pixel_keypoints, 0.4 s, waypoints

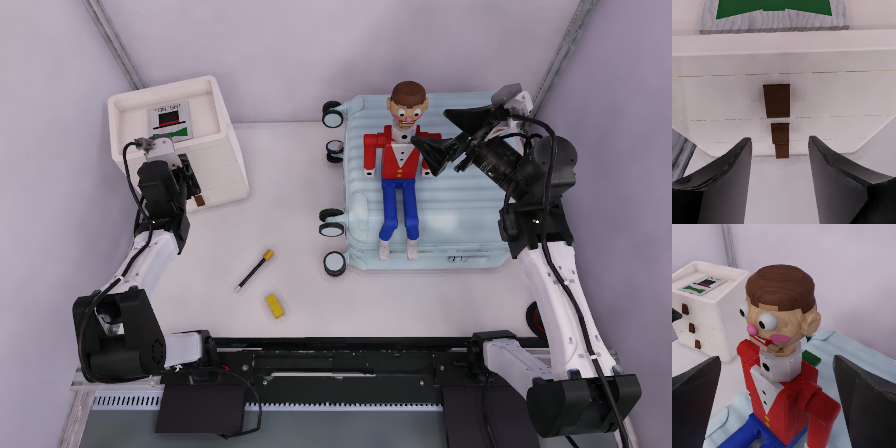R 173 -169 704, -68 -70 22, 73 -60 33, 84. L -373 -115 971, -26 -65 72, 96 -25 12, 40. Camera 971, -4 -52 -85

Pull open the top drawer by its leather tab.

R652424500579380499620331501 L342462515354413513333421514
